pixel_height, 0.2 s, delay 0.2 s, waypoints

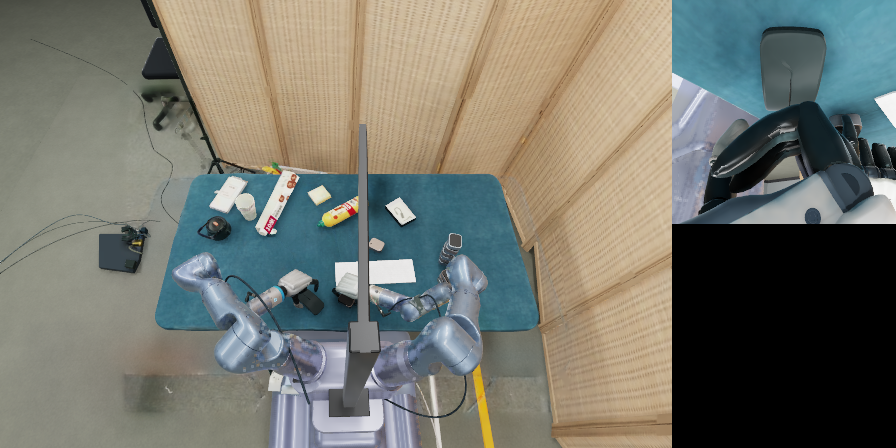R 31 1251 445, -19 91 -36, -88 0 48, 57, tips -25 92 116, -40 139 132, -35 80 77, -48 80 63, -63 77 56. L -109 1203 436, 45 81 -38, 63 1 78, 66, tips 16 87 120, 33 143 134, 34 76 83, 44 79 65, 61 78 58. Camera 1266, -1 85 53, 100 1 0

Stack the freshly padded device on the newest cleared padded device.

R347299015500499500481t500500500i500500500 L308280096501500500506t500500500i500500500
